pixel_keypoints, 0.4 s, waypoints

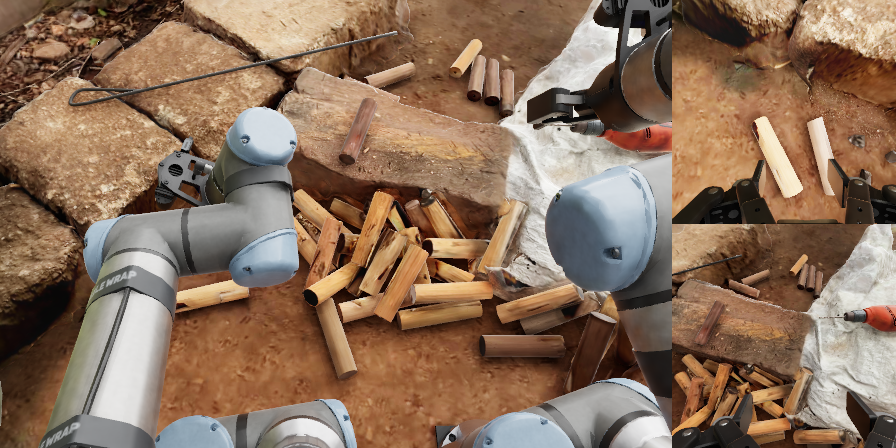R 297 -129 624, -2 2 100, 100 1 2, 87. L -215 27 807, -43 41 81, 19 -83 52, 61. Camera 903, 1 -48 -88

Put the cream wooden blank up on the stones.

L403509608381541579388601579
